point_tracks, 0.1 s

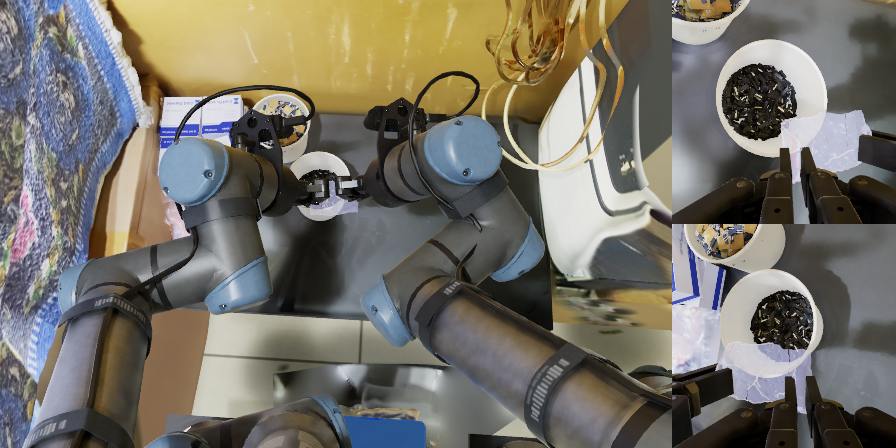R 31 -46 942, -37 11 92, 93 -3 37, 8. L -40 -40 943, 38 5 92, 92 -9 -37, 8. Camera 1014, -2 -32 -95
0: (391.1, 180.4, 0.832)
1: (347.8, 194.1, 0.937)
2: (364.6, 194.0, 0.948)
10: (273.0, 189.8, 0.832)
11: (318.2, 197.1, 0.937)
12: (301.6, 199.1, 0.948)

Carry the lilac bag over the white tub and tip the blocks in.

0: (396.2, 181.2, 0.831)
1: (354.8, 202.0, 0.936)
2: (366.9, 202.4, 0.944)
10: (277.6, 188.7, 0.830)
11: (320.3, 204.4, 0.936)
12: (308.3, 206.2, 0.943)
